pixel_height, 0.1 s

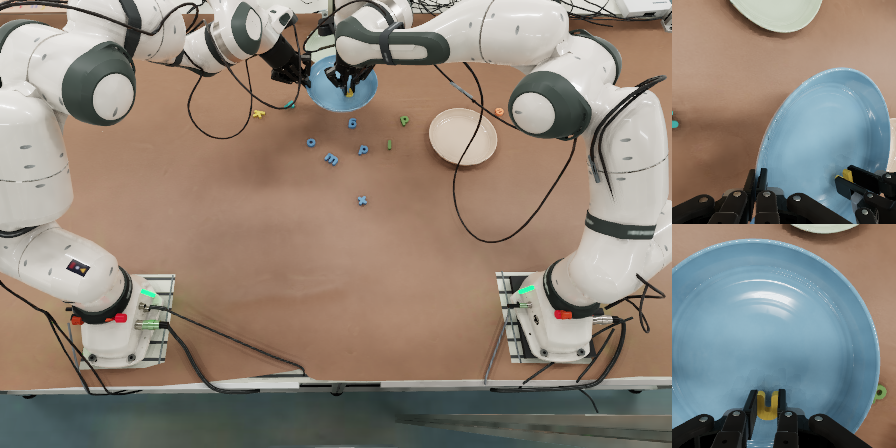R 47 938 813, -1 100 -1, 94 1 34, 21. L -68 945 837, 52 85 1, 85 -52 1, 6. Camera 1087, 1 92 40, 100 -1 0

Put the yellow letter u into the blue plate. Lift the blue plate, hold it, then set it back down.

R347087155501498500479 L306083144500500500495
